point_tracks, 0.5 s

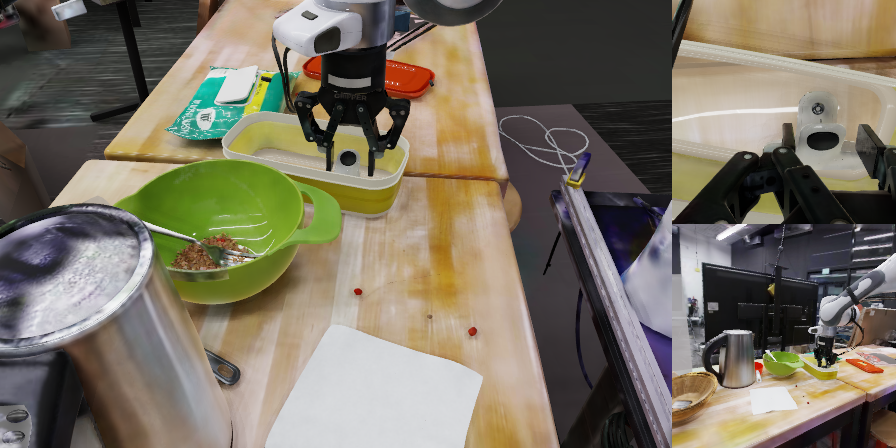R 19 -78 700, -1 77 64, 99 11 -12, 49. Camera 439, 0 -76 -65
0: (353.2, 77.4, 0.624)
1: (324.3, 161.7, 0.704)
2: (377.1, 167.0, 0.696)

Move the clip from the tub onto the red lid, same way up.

0: (349.7, 80.4, 0.628)
1: (340.7, 165.4, 0.706)
2: (355.7, 166.9, 0.704)
